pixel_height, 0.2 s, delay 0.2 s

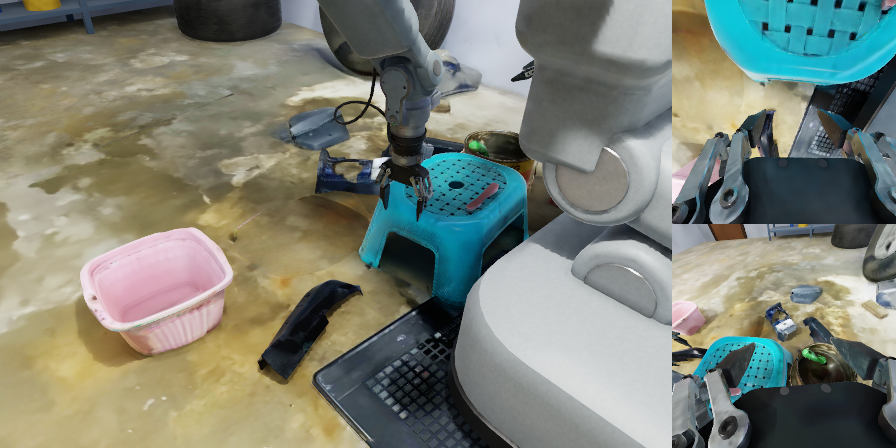R 423 390 1125, -71 57 42, 52 2 85, 101. L 137 575 830, 3 100 4, 82 0 -57, 73. Camera 778, 0 59 81, 100 0 0

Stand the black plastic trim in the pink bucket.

L372227184490496508513
